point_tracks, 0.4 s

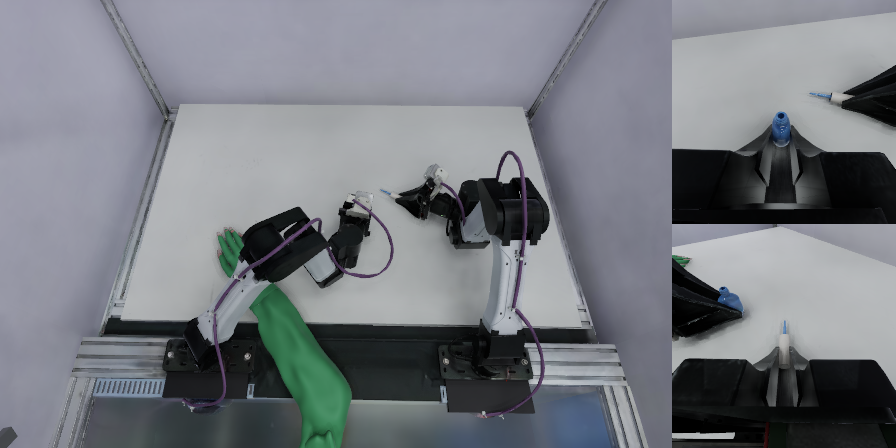R 180 -73 1092, -86 -40 32, 51 -74 44, 15. L 63 -50 1071, 22 -82 53, 97 21 -8, 20. Camera 933, -1 -49 -87
0: (442.9, 214.5, 1.053)
1: (398.8, 202.0, 1.084)
2: (404.4, 192.9, 1.100)
10: (350.5, 243.3, 1.008)
11: (366.9, 207.1, 1.069)
12: (352.1, 204.0, 1.072)

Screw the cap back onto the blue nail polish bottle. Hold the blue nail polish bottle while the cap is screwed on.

0: (450.6, 199.0, 0.984)
1: (404.2, 191.8, 1.037)
2: (407.2, 186.0, 1.046)
10: (363.8, 248.1, 0.957)
11: (376.4, 208.5, 1.018)
12: (368.8, 207.0, 1.020)
